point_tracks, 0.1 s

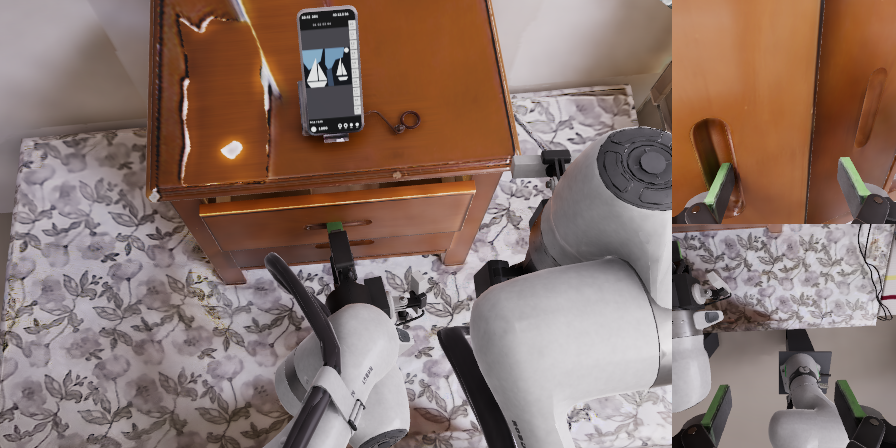R 227 80 783, 5 35 94, 100 -7 -3, 85. L 0 25 1105, -18 -74 65, 9 65 76, 86. Camera 1348, -4 -34 -94
0: (565.5, 263.4, 0.671)
1: (491.0, 297.7, 0.785)
2: (584.6, 291.5, 0.782)
10: (350.2, 300.9, 1.027)
11: (338.7, 259.8, 1.145)
12: (332.7, 218.0, 1.065)

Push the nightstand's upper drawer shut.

0: (565.0, 260.9, 0.672)
1: (490.3, 294.4, 0.786)
2: (584.3, 288.2, 0.783)
10: (353.1, 286.0, 1.033)
11: (342.7, 246.1, 1.151)
12: (335.5, 204.0, 1.070)
